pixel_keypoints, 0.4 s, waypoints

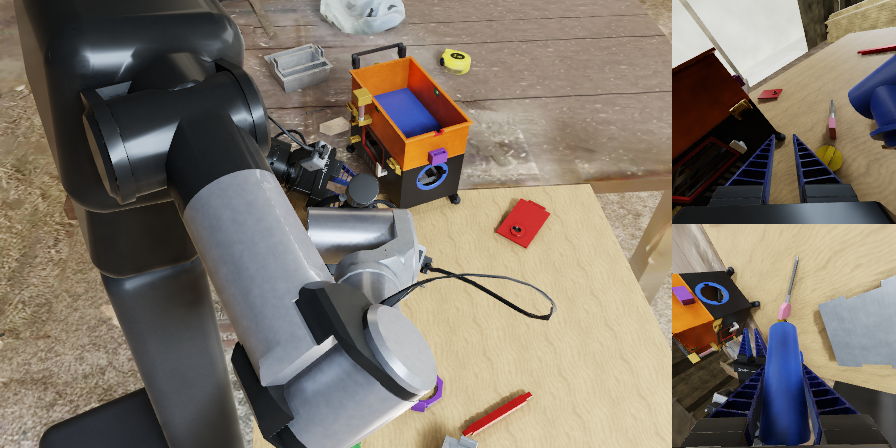R 17 25 1041, 3 5 100, -34 94 -4, 48. L 57 -45 1172, 94 32 9, -27 90 -34, 28. Camera 895, 0 -69 -73

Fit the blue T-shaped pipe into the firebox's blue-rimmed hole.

R524545539549499517546517528 L468431500528479501534448500
